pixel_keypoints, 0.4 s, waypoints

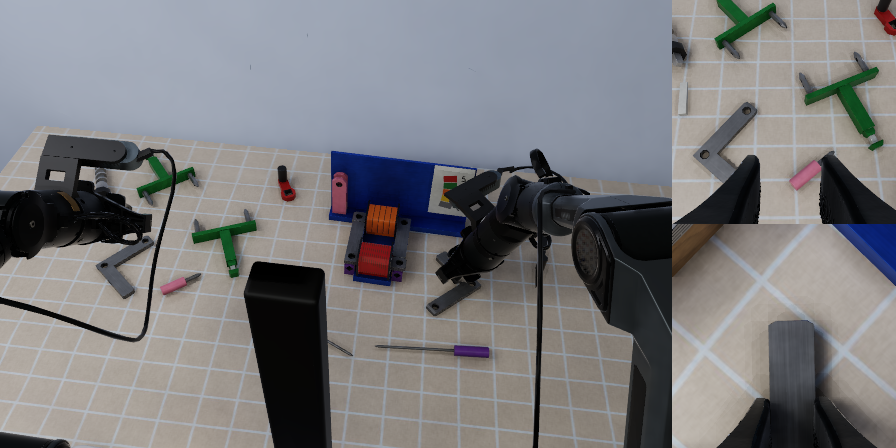R 189 70 953, -19 43 88, 82 -42 38, 20. L -269 -13 764, 10 -6 99, 99 10 -9, 25. Camera 766, 0 -67 -74

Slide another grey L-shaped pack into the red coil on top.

R661490465620550471634538466 L227491500299486500260481500
